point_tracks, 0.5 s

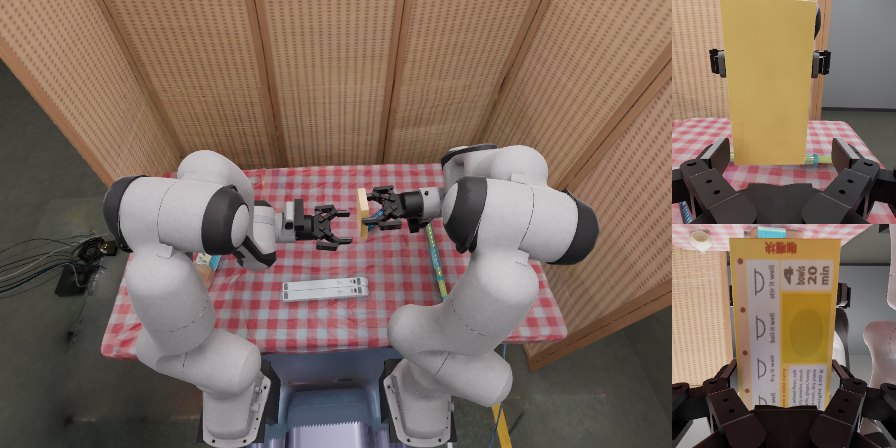R 79 -40 1028, -99 10 -3, 10 82 -56, 69. L 37 8 1074, 100 -2 9, 7 82 -57, 85. Camera 1116, 0 -55 -84
0: (406.7, 205.4, 1.031)
1: (362.1, 197.2, 1.053)
2: (366.6, 222.8, 1.003)
10: (307.7, 227.6, 1.063)
11: (350.4, 242.0, 1.044)
12: (347.3, 212.3, 1.103)

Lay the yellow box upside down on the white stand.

0: (407.6, 209.7, 1.027)
1: (363.9, 205.0, 1.037)
2: (365.9, 219.6, 1.010)
10: (310.0, 226.2, 1.062)
11: (353.1, 239.1, 1.037)
12: (349.7, 208.9, 1.095)
